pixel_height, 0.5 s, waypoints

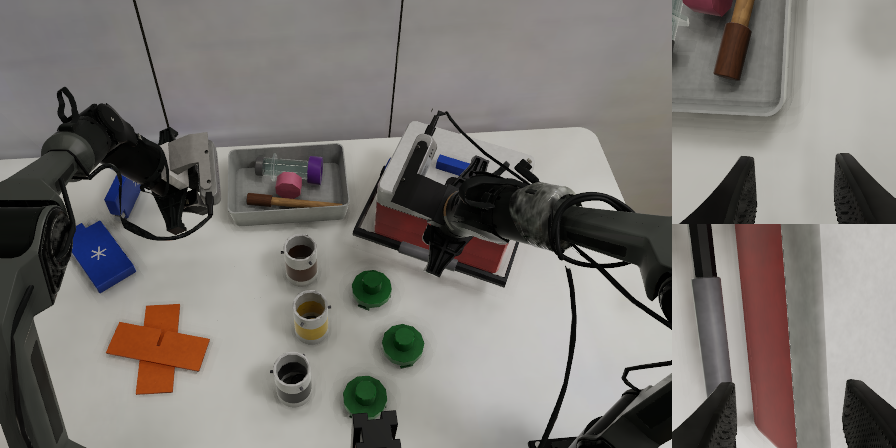R 153 760 560, -3 84 54, 41 -48 77, 44. L -202 801 632, 42 88 23, 17 18 -97, 31. Camera 919, 0 81 59, 100 0 0

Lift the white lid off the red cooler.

R489156180474479567500 L203197118500500500501
